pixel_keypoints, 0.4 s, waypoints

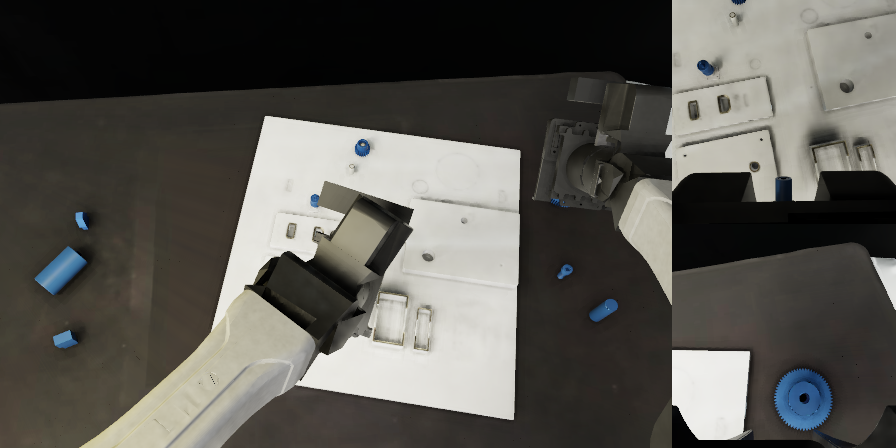R 301 -44 780, 7 -22 97, 99 13 -4, 51. L 7 103 687, 15 -3 99, 94 31 -14, 11. Camera 735, 1 -42 -91

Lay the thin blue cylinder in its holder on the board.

R768489500713449498762459497 L552670486563638491543631488
